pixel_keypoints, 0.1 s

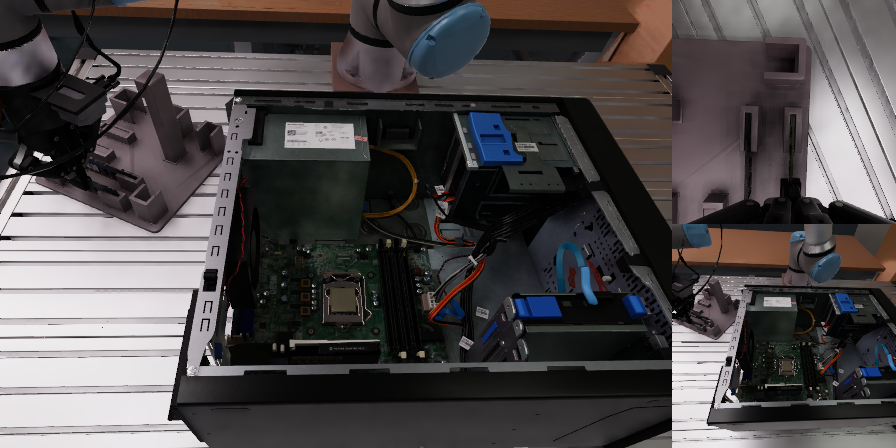R -353 -64 608, -10 59 80, -40 71 -58, 3. Camera 493, 5 -62 -79

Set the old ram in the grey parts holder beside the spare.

R209329505251427502241440506
